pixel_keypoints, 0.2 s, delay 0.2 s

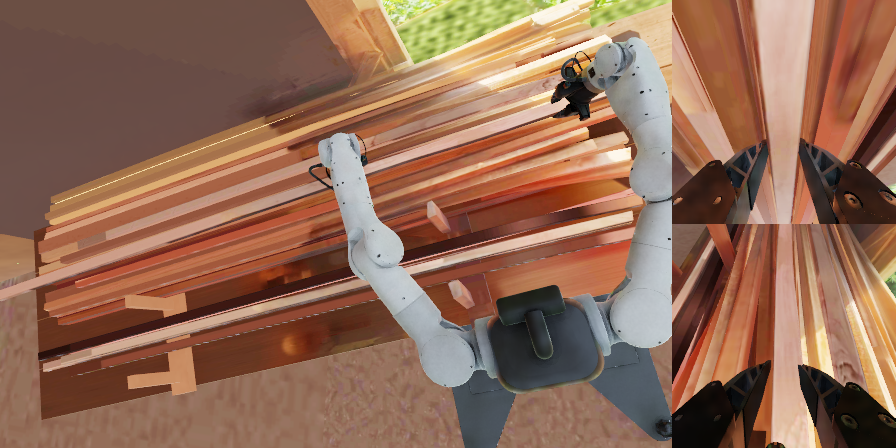R 608 -316 1450, -23 27 94, -22 -95 22, 31. L 7 -140 1642, 1 23 97, 22 95 -22, 31. Camera 1708, -35 -20 -92

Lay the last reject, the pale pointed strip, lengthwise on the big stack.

R748296500722344499716313500 L501414500503446499499419500
